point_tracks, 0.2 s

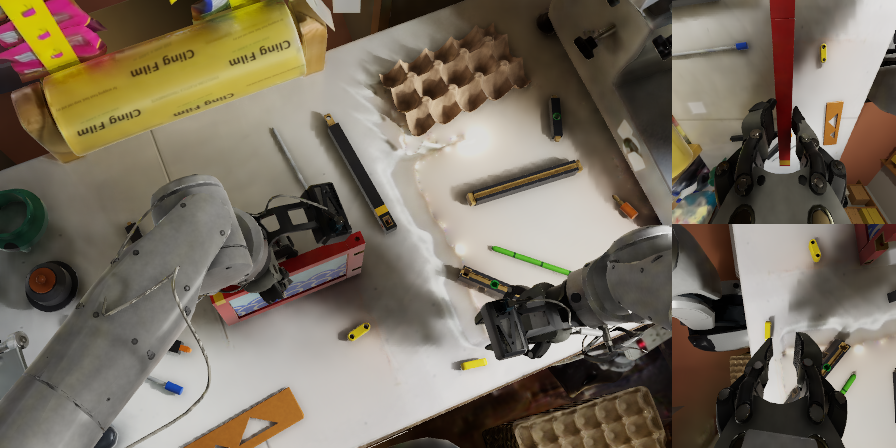R 209 152 1009, -66 39 65, -24 -92 30, 29. L -72 61 937, 24 20 95, 38 88 -28, 19. Camera 1063, 0 -30 -95
0: (563.4, 307.1, 0.931)
1: (493.9, 351.7, 1.001)
2: (483.1, 317.4, 1.016)
10: (246.1, 257.1, 0.823)
11: (285.1, 285.8, 0.932)
12: (274.2, 258.1, 0.943)

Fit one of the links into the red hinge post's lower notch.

0: (569.8, 315.2, 0.928)
1: (500.8, 358.9, 1.001)
2: (490.1, 324.2, 1.016)
10: (245.9, 257.0, 0.823)
11: (283.0, 280.6, 0.934)
12: (276.2, 263.2, 0.941)
